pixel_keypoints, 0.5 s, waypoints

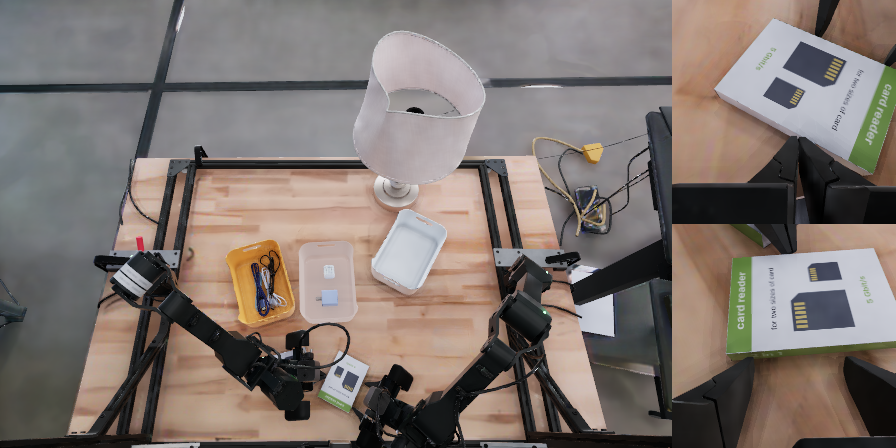R 63 402 942, -62 1 79, 50 -77 40, 55. L -36 357 959, 69 30 66, 4 89 -44, 0. Camera 1036, 0 -43 -90

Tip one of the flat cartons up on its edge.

R565787500518784498534735501 L448725498488735499488721499
